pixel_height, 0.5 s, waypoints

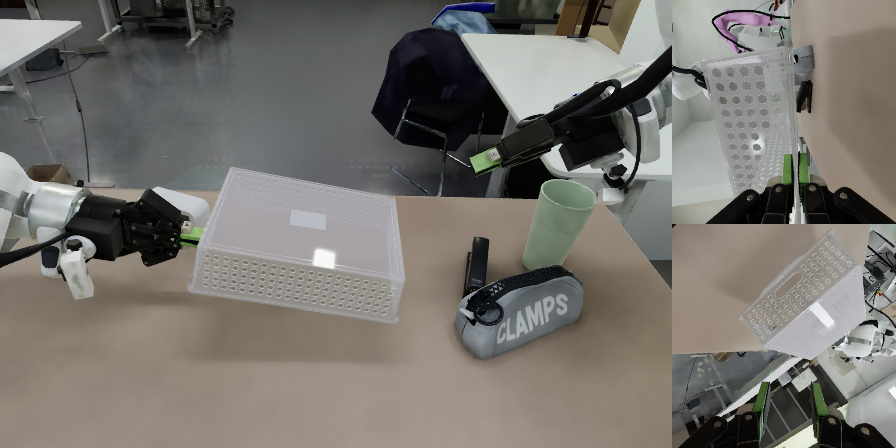R 211 326 556, -87 49 1, -35 -60 -72, 35. L -193 436 515, 98 18 -3, -18 98 0, 4. Camera 570, 1 62 79, 100 -2 0

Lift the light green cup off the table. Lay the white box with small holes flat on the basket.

R523162230565430443500 L210276059501500514496
